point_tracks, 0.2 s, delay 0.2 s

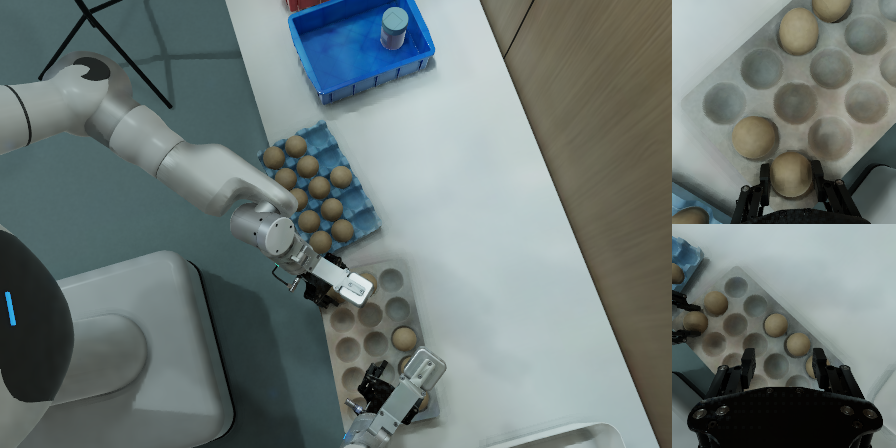R 92 237 1004, 32 -28 91, 83 55 -12, 49. L 2 116 1187, 45 43 78, -48 85 -19, 39. Camera 1230, 0 -23 -97
0: (375.6, 424.6, 0.895)
1: (377.4, 367.7, 1.009)
2: (415.9, 394.2, 1.000)
10: (304.5, 263.5, 1.093)
11: (329.1, 303.7, 1.181)
12: (345.0, 274.9, 1.193)

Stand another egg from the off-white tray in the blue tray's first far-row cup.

0: (375.8, 424.7, 0.895)
1: (377.3, 367.6, 1.009)
2: (416.2, 394.4, 1.000)
10: (300.9, 247.9, 1.028)
11: (328.1, 289.4, 1.117)
12: (342.9, 262.1, 1.127)
